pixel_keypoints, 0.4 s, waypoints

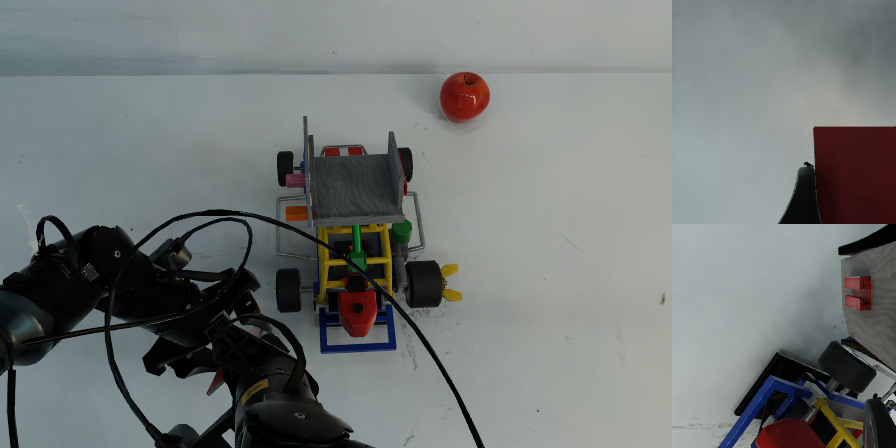R -63 130 509, -16 -3 99, -62 -77 -12, 17. L -110 134 628, 45 45 77, 75 -66 -5, 62. Camera 684, 0 -53 -85

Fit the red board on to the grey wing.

R427782501441736501411689501 L338634504421668506395702502
